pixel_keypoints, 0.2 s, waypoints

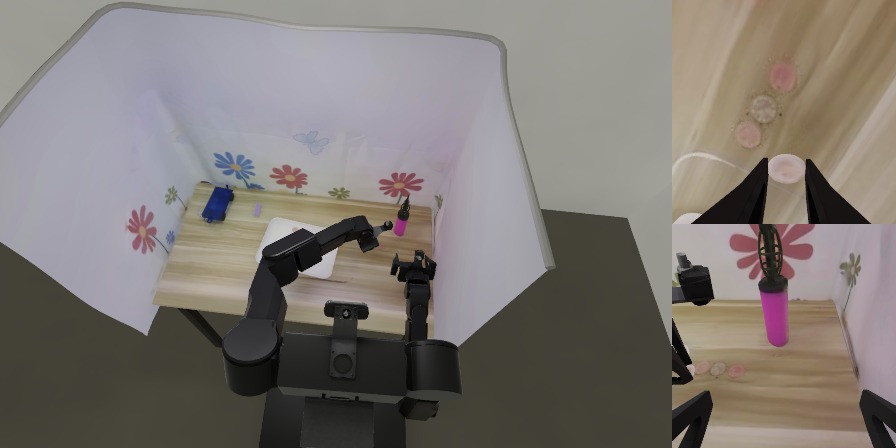R 263 118 1328, 4 -59 80, 100 7 0, 99. L 127 82 1446, 24 42 88, 35 80 -48, 25. Camera 1329, 2 -52 -85

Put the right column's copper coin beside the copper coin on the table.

L539518511543543512540532508
